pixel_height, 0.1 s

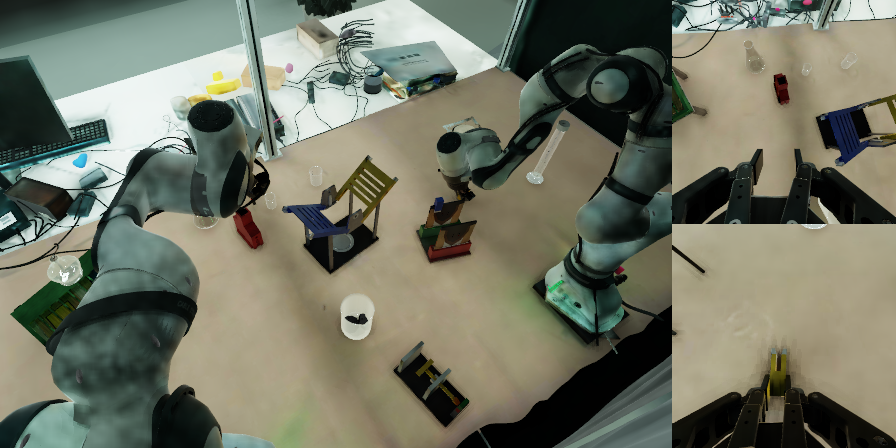R 442 1134 976, 37 90 23, 51 0 -86, 18. L -216 744 621, -6 96 29, 91 -7 41, 40. Camera 1154, 0 80 60, 100 0 0

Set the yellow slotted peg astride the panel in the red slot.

R465188064497497499482 L244203410500500500499
